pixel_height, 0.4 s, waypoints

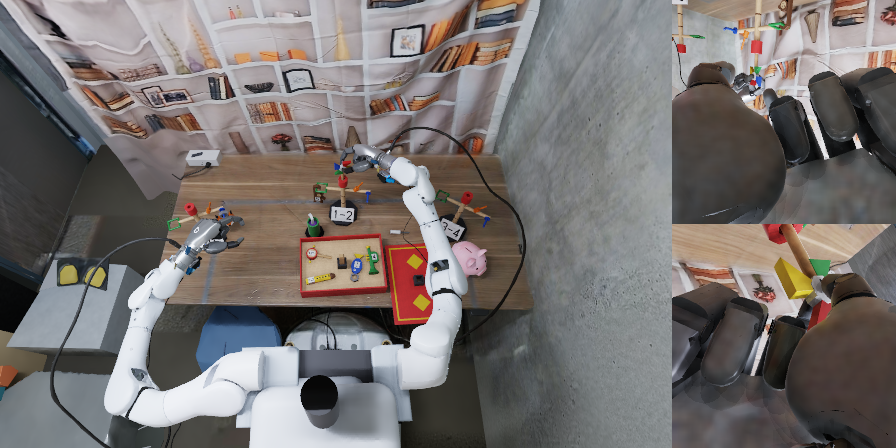R -4 1084 809, -70 71 -10, 9 -6 -99, 10, tips -32 -154 230, -33 -172 229, -9 -140 134, 11 -142 126, 27 -153 114. L -336 1089 558, 77 59 26, -2 -39 92, 36, tips -41 147 228, -41 192 229, -13 148 138, 9 151 137, 24 157 120. Camera 1416, -2 88 47, 100 2 0

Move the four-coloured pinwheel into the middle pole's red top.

R342170319500500500490t500500500i500500500 L241232328500500500499i500500500
